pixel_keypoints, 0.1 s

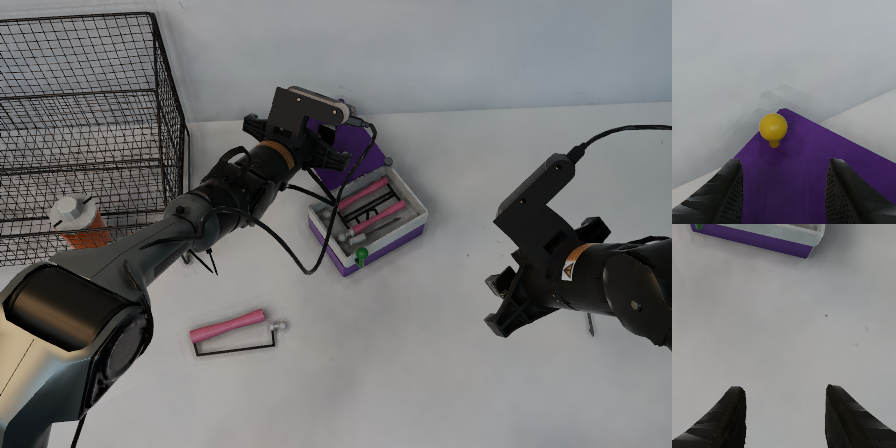R 180 50 658, -22 5 97, 73 -65 20, 34. L -24 -139 871, 38 -47 80, 90 40 -19, 34. Camera 783, 0 -49 -87

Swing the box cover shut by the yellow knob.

R741578500657597500690549499 L440400504497354499464335500
